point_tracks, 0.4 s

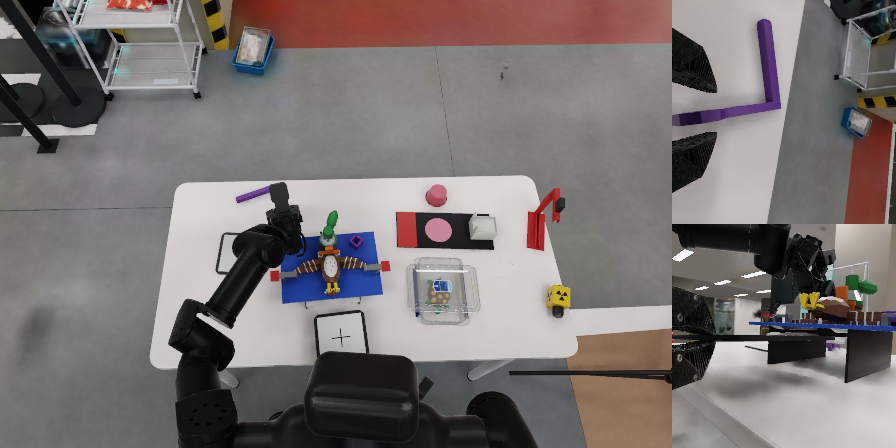R 21 362 1188, -68 -63 37, 6 45 89, 5. L -166 -44 1387, -19 -30 94, 97 -22 12, 39. Camera 1280, 1 -45 -89
0: (376.5, 396.3, 1.143)
1: (343.6, 360.3, 1.177)
2: (344.1, 362.1, 1.199)
10: (285.2, 221.1, 1.275)
11: (291.4, 207.6, 1.391)
12: (272.7, 211.7, 1.384)

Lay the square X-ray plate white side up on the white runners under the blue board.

0: (371.7, 394.1, 1.150)
1: (339.6, 358.0, 1.181)
2: (339.5, 359.5, 1.199)
10: (285.3, 221.0, 1.275)
11: (291.4, 207.6, 1.391)
12: (272.8, 211.7, 1.384)
